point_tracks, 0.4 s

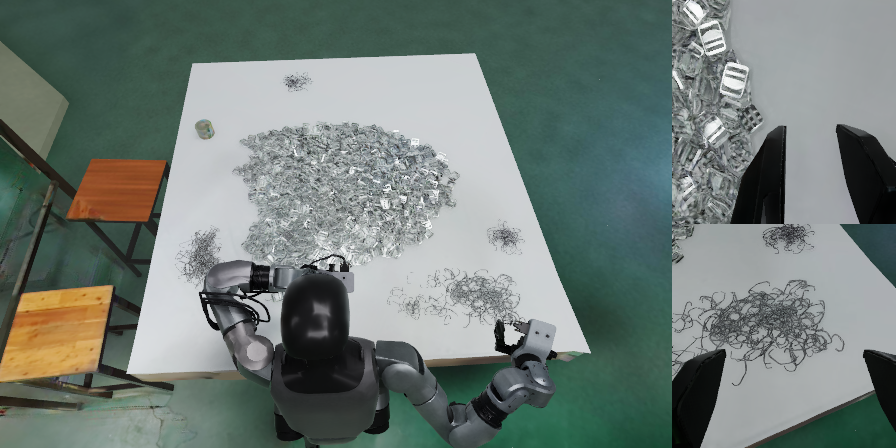R 421 243 861, 24 -40 89, 95 30 -12, 82. L 16 161 1012, 56 17 81, -3 98 -19, 29. Camera 1038, 0 -49 -87
0: (529.8, 368.0, 0.755)
1: (496.4, 322.1, 0.867)
2: (540.7, 337.0, 0.855)
10: (314.8, 281.4, 0.915)
11: (341.4, 292.7, 1.007)
12: (342.0, 274.5, 1.017)

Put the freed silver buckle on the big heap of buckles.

0: (529.7, 368.0, 0.755)
1: (496.3, 322.2, 0.868)
2: (540.7, 337.0, 0.855)
10: (283.2, 276.1, 0.921)
11: (305.4, 295.2, 1.015)
12: (298.9, 274.6, 1.041)
